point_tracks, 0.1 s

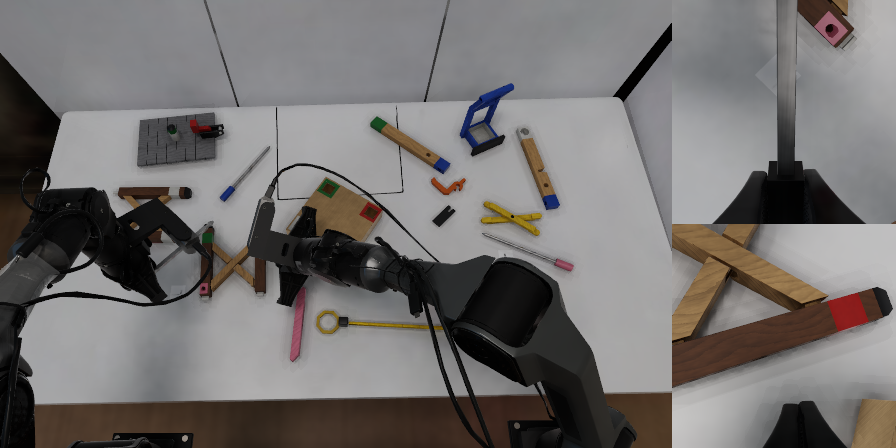R -94 54 876, -42 4 91, 25 -96 15, 0. L -300 83 779, 2 44 90, 72 62 -32, 14. Camera 861, -2 -43 -90
0: (307.4, 256.1, 0.767)
1: (280.9, 260.3, 0.875)
2: (283.9, 249.3, 0.878)
10: (111.5, 246.4, 0.672)
11: (150.8, 284.4, 0.774)
12: (138.0, 270.4, 0.785)

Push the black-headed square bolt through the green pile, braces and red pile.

0: (306.4, 255.5, 0.768)
1: (278.9, 270.9, 0.872)
2: (285.7, 243.3, 0.881)
10: (115.7, 241.7, 0.678)
11: (151.4, 277.0, 0.783)
12: (145.1, 267.8, 0.790)
